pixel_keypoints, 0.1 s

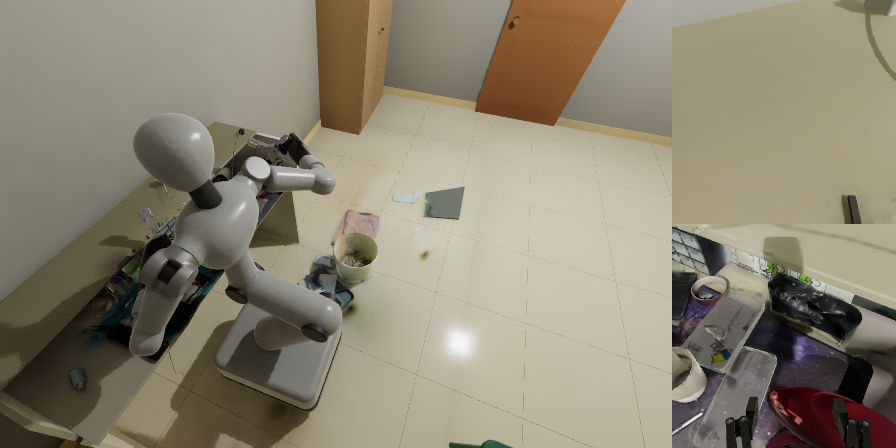R -433 -266 1661, -80 46 37, -13 -75 65, 69. L -783 74 1448, -50 -5 86, 77 -48 42, 25. Camera 1236, 0 -66 -75

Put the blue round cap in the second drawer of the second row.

L328529503331523501324527505
